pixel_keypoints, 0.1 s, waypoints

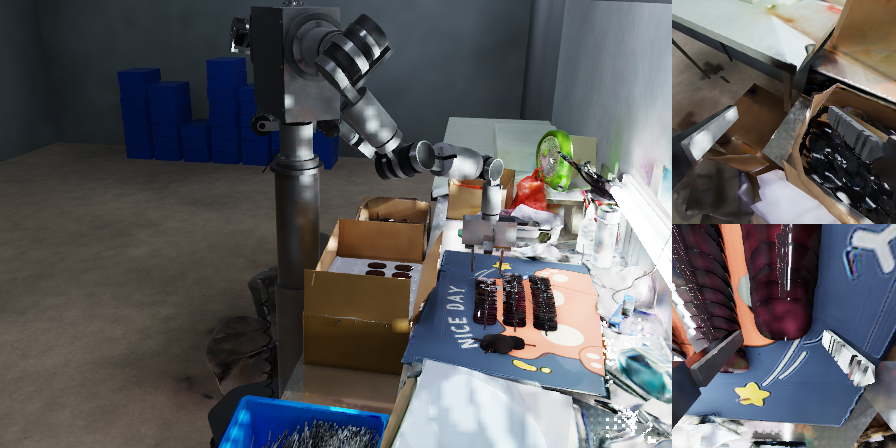R 428 126 1793, 1 94 34, -98 -6 20, 68. L 175 -252 2536, 69 53 50, 36 34 -87, 78. Base. Camera 923, 0 -94 -34

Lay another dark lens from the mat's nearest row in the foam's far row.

R651520505662579506633576505 L523381500548412500538402500 B500500499
